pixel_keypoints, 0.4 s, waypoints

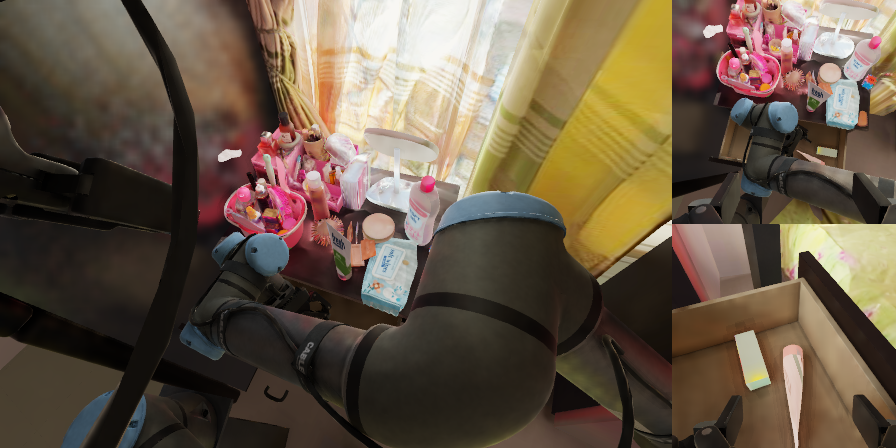R -35 279 710, 61 76 23, -66 65 -38, 87. L -157 -5 250, 17 19 97, 98 10 -20, 88. Camera 696, -10 -58 -81

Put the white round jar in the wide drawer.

R476570257522597337480656345 L120409500369501500258482500
